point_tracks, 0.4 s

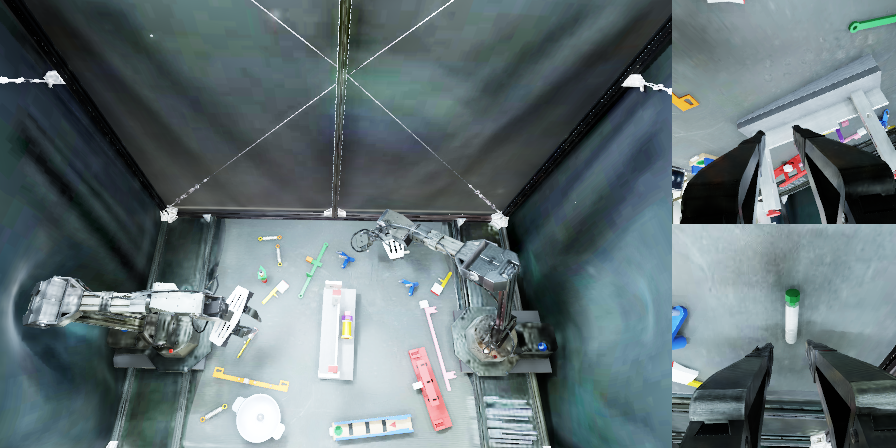R 205 78 1287, 25 42 87, -13 -88 46, 22. L -219 276 1060, 43 40 81, 43 -88 21, 18. Camera 1244, 2 -45 -89
0: (393.6, 232.9, 1.183)
1: (399.1, 253.3, 1.277)
2: (396.6, 241.9, 1.297)
10: (227.2, 316.0, 0.962)
11: (259.2, 318.4, 1.064)
12: (252.6, 331.5, 1.056)

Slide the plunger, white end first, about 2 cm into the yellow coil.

0: (393.2, 232.1, 1.184)
1: (398.3, 252.3, 1.279)
2: (396.0, 241.1, 1.298)
10: (227.1, 316.0, 0.962)
11: (259.2, 318.4, 1.064)
12: (252.6, 331.5, 1.056)
